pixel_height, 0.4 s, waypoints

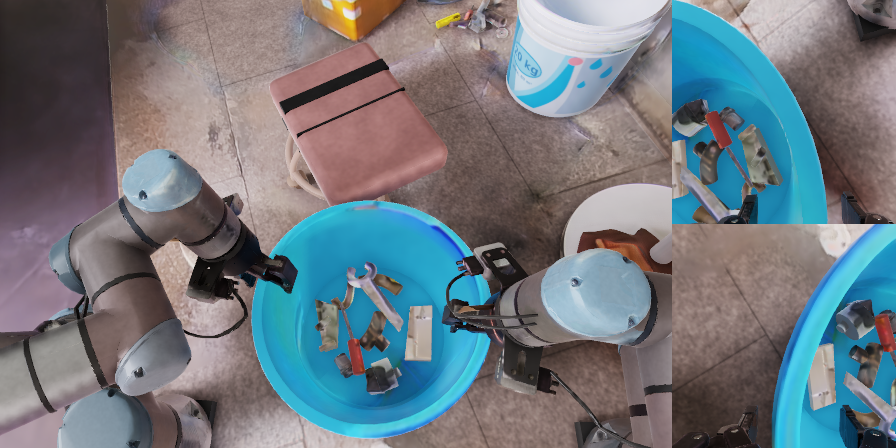R 138 707 172, -18 97 13, -94 -21 26, 68. L -191 706 261, 20 98 -6, -94 21 26, 69. Camera 874, -10 88 46, 99 11 0

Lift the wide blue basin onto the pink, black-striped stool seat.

R475331159500500500501 L272285160500500500499
